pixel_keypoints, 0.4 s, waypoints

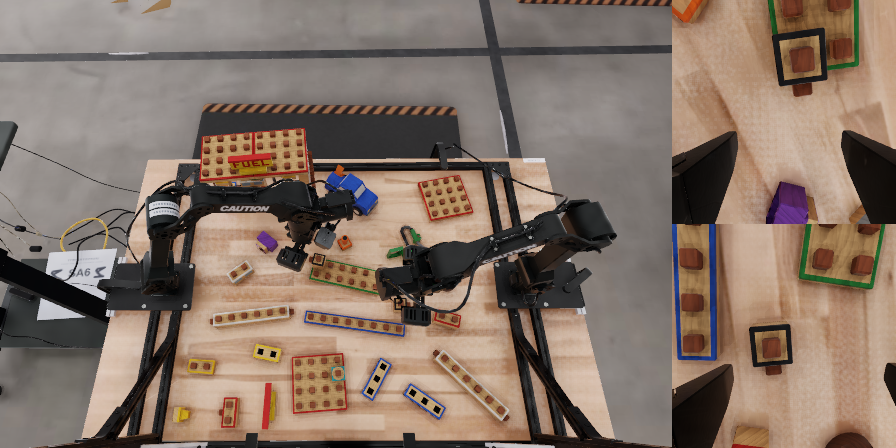R 173 161 977, -15 32 93, 8 -94 34, 80. L -81 56 1035, 0 44 90, -36 84 -40, 55. Camera 1050, -1 -42 -91

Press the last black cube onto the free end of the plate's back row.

R575594524569644514567585522 L465502500462553499475512502
